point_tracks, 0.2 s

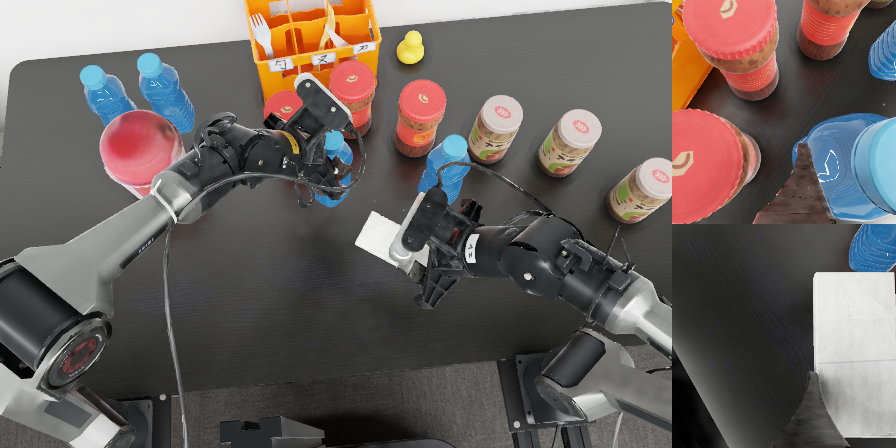R 103 37 782, -45 4 89, 47 -84 27, 49. L -9 -94 837, 45 -6 89, 64 72 -27, 53. Camera 895, -1 -34 -94
0: (475.5, 251.9, 0.675)
1: (403.7, 275.0, 0.773)
2: (426.6, 229.7, 0.792)
10: (284.7, 153.1, 0.730)
11: (346.5, 175.2, 0.827)
12: (313.0, 139.0, 0.847)

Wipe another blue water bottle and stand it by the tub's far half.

0: (464.2, 180.6, 0.655)
1: (399.3, 220.4, 0.753)
2: (410.6, 182.8, 0.770)
10: (253.4, 146.9, 0.708)
11: (320.8, 178.0, 0.799)
12: (303.3, 142.7, 0.817)
